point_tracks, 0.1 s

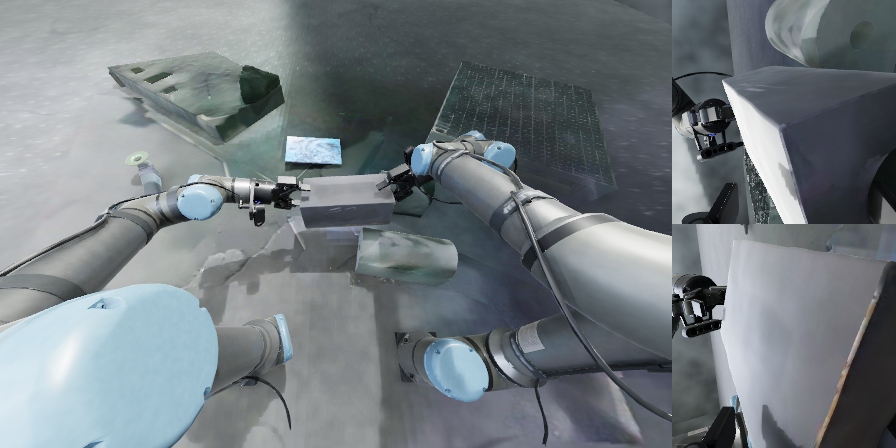R 147 -94 626, -86 47 22, 42 38 83, 88. L -94 -92 630, 94 4 34, -33 43 84, 88. Camera 775, 1 -47 -88
0: (414.3, 177.0, 0.599)
1: (376.3, 187.0, 0.581)
2: (383.5, 203.3, 0.670)
10: (270.0, 192.8, 0.589)
11: (304.9, 204.8, 0.675)
12: (311.4, 186.8, 0.585)

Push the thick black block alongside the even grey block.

0: (409.4, 175.9, 0.598)
1: (371.0, 185.5, 0.580)
2: (378.7, 202.1, 0.669)
10: (265.0, 191.2, 0.588)
11: (300.8, 202.9, 0.674)
12: (306.3, 184.7, 0.584)
